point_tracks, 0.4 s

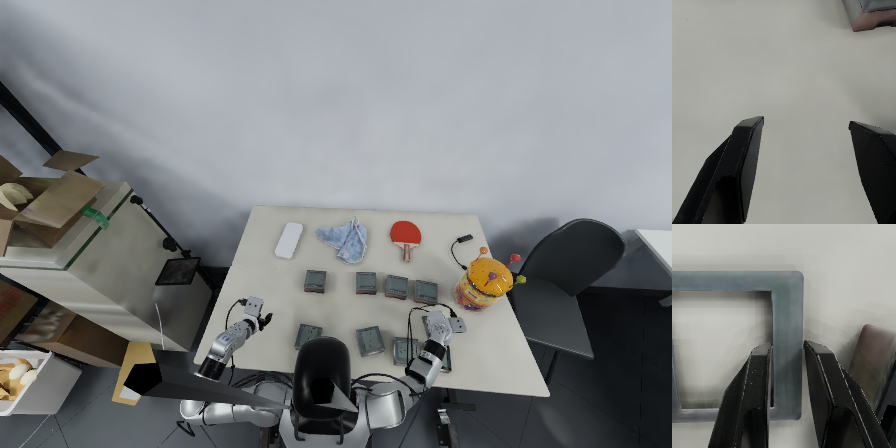R 392 421 986, 34 59 73, 6 76 -65, 16. L -260 321 941, 24 -9 97, 95 24 -21, 48. Camera 1033, 0 -65 -76
0: (437.4, 325.3, 0.899)
1: (437.8, 330.3, 0.998)
2: (440.8, 340.1, 0.974)
10: (245.2, 328.5, 0.825)
11: (272.7, 315.6, 0.934)
12: (255.9, 309.8, 0.948)

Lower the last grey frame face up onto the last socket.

0: (438.7, 323.0, 0.889)
1: (438.9, 329.2, 0.986)
2: (441.6, 337.8, 0.965)
10: (245.2, 328.6, 0.825)
11: (272.7, 315.6, 0.934)
12: (255.9, 309.8, 0.948)
